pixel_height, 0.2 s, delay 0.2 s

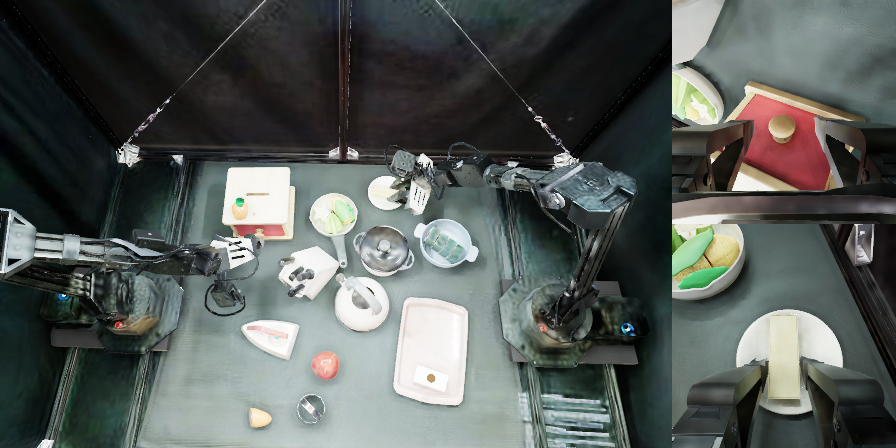R 135 992 525, -64 74 18, 27 0 96, 26. L -207 937 363, 39 82 43, -90 43 -1, 47. Camera 1015, -1 91 40, 100 1 0

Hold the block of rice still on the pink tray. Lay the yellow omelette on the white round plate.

R393191026500502501474 L251245078500500500501
